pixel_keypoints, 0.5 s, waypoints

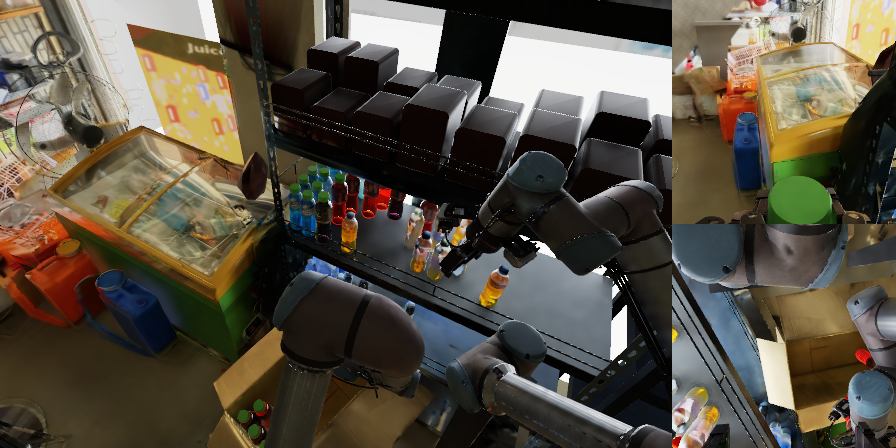R 274 90 822, -14 56 82, -84 38 -40, 88. L -109 246 1187, -68 -4 73, 64 -51 57, 41. Camera 1055, 0 -74 -67

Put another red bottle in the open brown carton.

R647518500639545500605576500 L479702570448704523447713539
